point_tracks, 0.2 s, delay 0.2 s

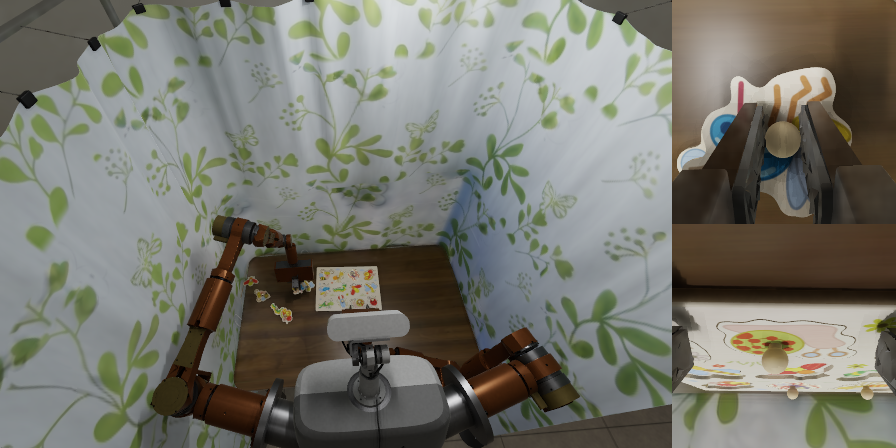R 102 368 1330, -1 -12 99, -100 4 0, 66. L -171 282 1343, 4 78 63, -100 7 -3, 11. Camera 1298, -2 -62 -78
0: (361.5, 319.2, 1.211)
1: (368.7, 307.1, 1.330)
2: (349.3, 307.8, 1.330)
10: (294.2, 268.9, 1.268)
11: (294.0, 287.6, 1.343)
12: (301.0, 287.1, 1.343)

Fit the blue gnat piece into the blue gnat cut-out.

0: (361.4, 319.3, 1.211)
1: (368.7, 307.7, 1.330)
2: (349.5, 308.2, 1.330)
10: (305.7, 265.5, 1.266)
11: (310.3, 286.0, 1.332)
12: (314.4, 284.0, 1.337)
